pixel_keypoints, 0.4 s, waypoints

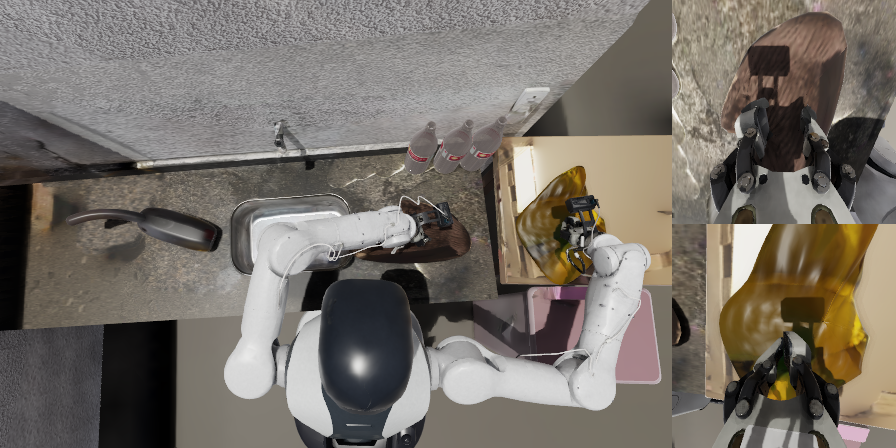R 695 2 1221, -4 -37 93, 99 -16 -2, 0. L 282 22 1279, 54 5 84, 23 95 -21, 40. Camera 1357, -6 -19 -98

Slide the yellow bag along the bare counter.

R753528484725504485731502485 L580518503593522510584503508
